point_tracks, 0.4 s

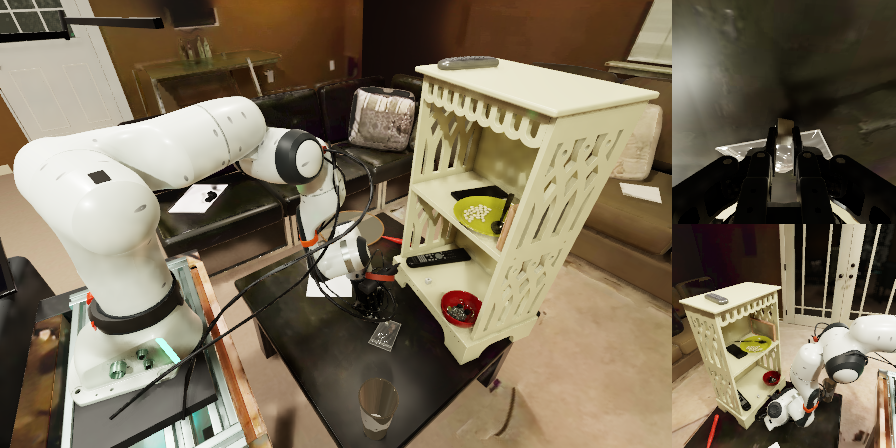R 131 314 1085, 32 92 23, 76 -39 52, 16. Camera 915, -2 -81 -59
0: (364.5, 286.7, 1.057)
1: (371.4, 321.1, 1.076)
2: (378.9, 315.2, 1.094)

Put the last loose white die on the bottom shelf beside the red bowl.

0: (364.4, 281.1, 1.043)
1: (373.1, 314.7, 1.066)
2: (377.3, 311.5, 1.077)
